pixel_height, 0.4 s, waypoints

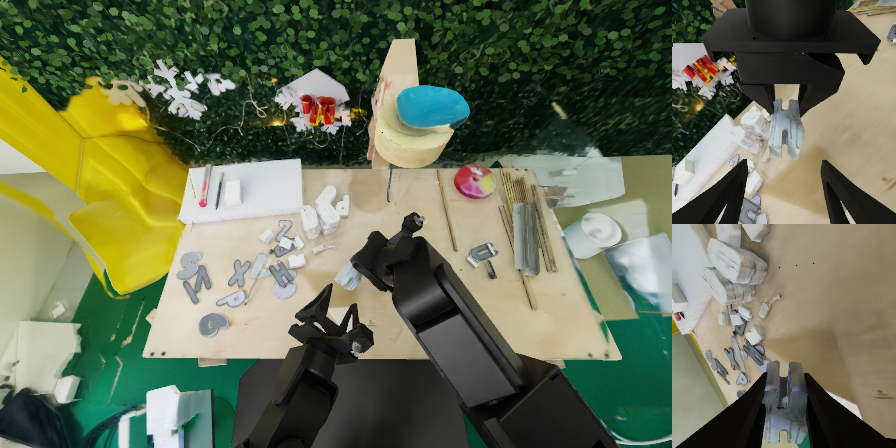R 39 539 209, -45 83 34, 70 56 -44, 27. L 0 527 136, 32 30 90, 71 56 -44, 58. Base. Camera 656, -1 88 48, 100 1 0

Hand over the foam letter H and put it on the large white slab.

R361263117500500500495 L342298119499500502501 B500500500
